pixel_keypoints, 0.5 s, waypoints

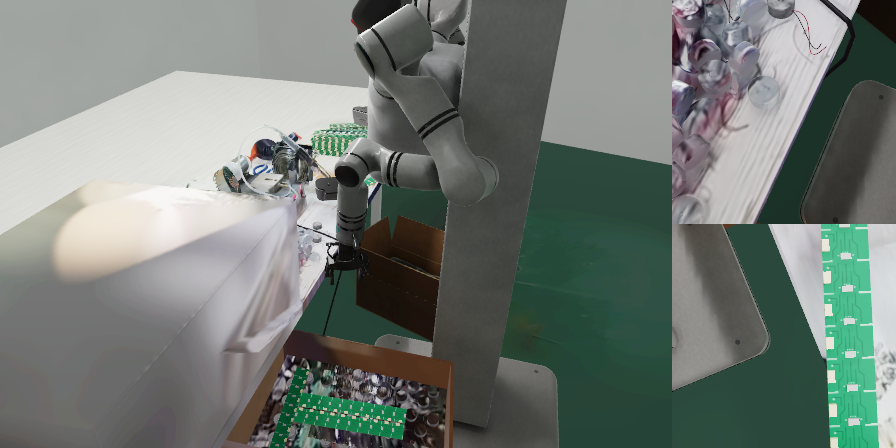R 132 -153 1621, 1 87 49, -78 -31 55, 30. L 22 114 1221, -4 68 73, 99 -7 11, 58. Camera 721, 0 -87 -49

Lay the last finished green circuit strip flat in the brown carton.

R527380443529442451523441438 L491486532513543522475539538
